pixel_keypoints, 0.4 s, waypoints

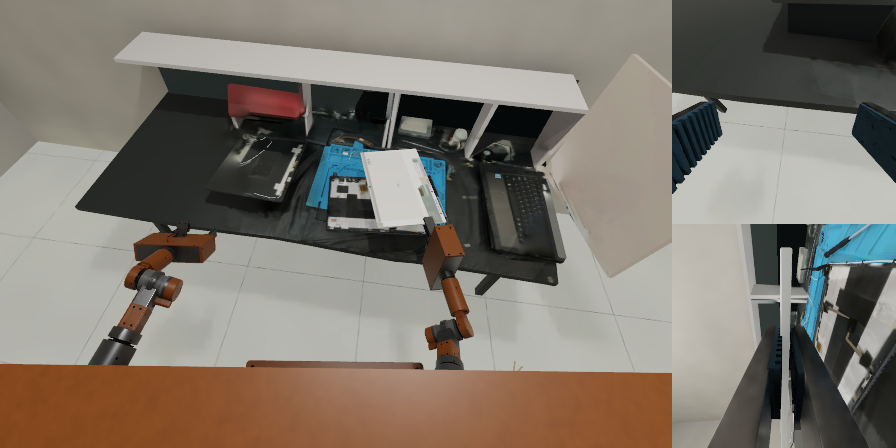R 249 -3 860, -8 -77 64, 1 64 77, 4. L -394 26 902, -1 -27 96, 100 3 2, 88. Base. Camera 837, 1 -57 -82

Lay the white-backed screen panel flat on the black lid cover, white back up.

R586559524574505537573512528 L341536500380515500342513500 B500500500
